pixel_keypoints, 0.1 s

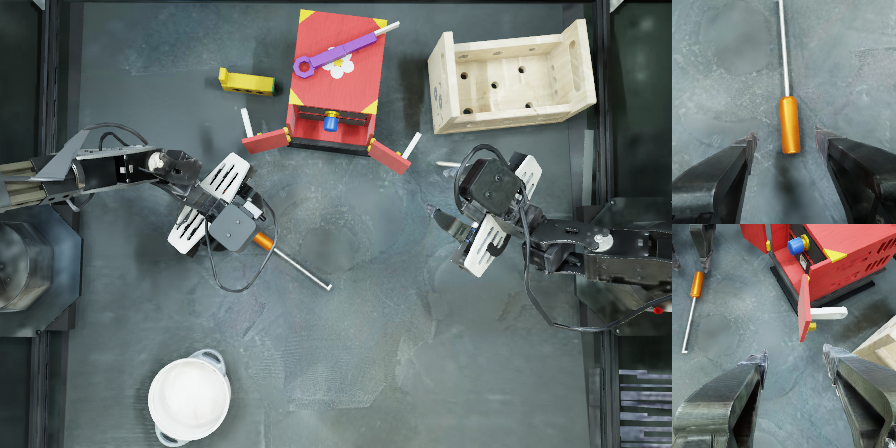R 133 -40 772, -66 -35 66, 52 -85 7, 39. L -128 3 899, 47 40 79, -59 81 -5, 43. Camera 952, 2 -7 -100

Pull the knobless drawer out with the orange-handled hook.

R688504500593486500618422501 L362454519400535517427479517
